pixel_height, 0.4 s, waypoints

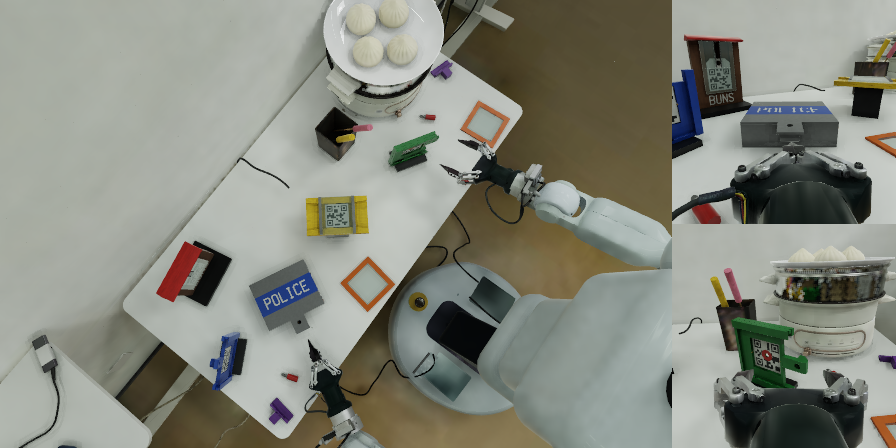R 313 1071 381, -77 33 55, 60 8 80, 91. L -73 1134 -132, -43 20 88, 90 0 44, 0. Camera 1176, 0 99 17, 100 0 0

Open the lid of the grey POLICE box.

L306335038500500500500
